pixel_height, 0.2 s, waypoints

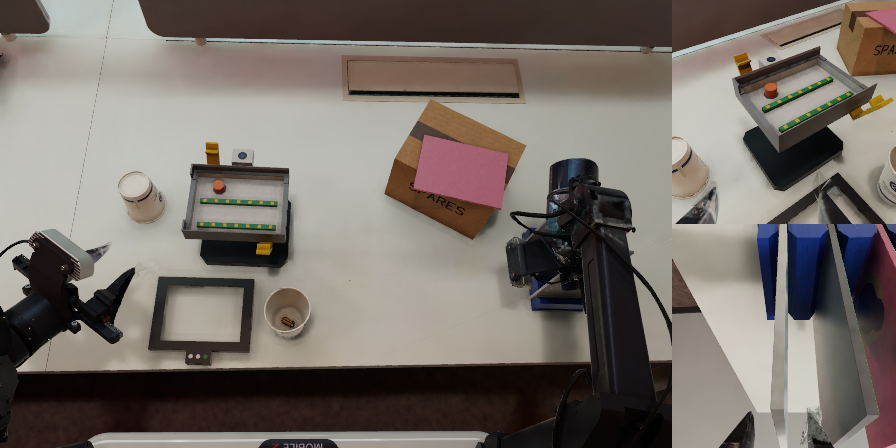R 428 791 288, 50 87 0, 1 -1 100, 27. L -246 710 264, 53 37 76, 82 0 -57, 49. Camera 957, 5 91 41, 100 -6 0

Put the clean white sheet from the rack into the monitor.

R585272152499499500501 L122257246499499499501
